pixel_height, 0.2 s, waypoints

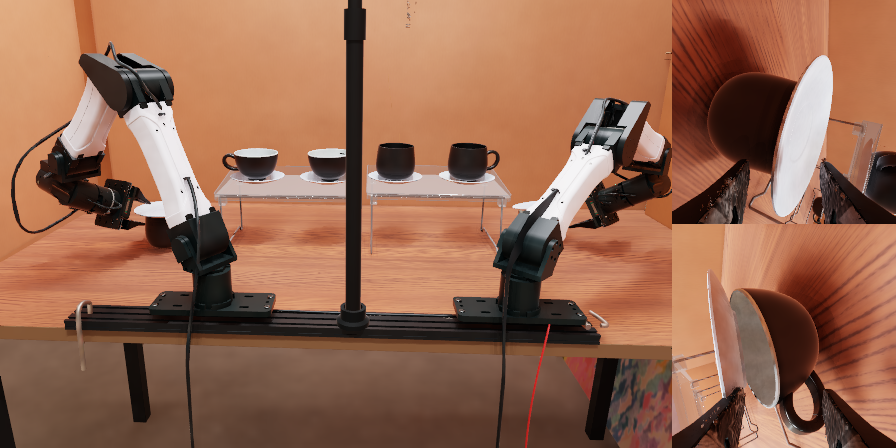R 558 371 1228, -59 54 60, 36 84 -40, 45. L -432 345 1155, 42 45 78, 20 -89 40, 46. Camera 443, 0 31 95, 100 0 0

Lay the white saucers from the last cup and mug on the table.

R570216071501500500501 L143214095498500500501
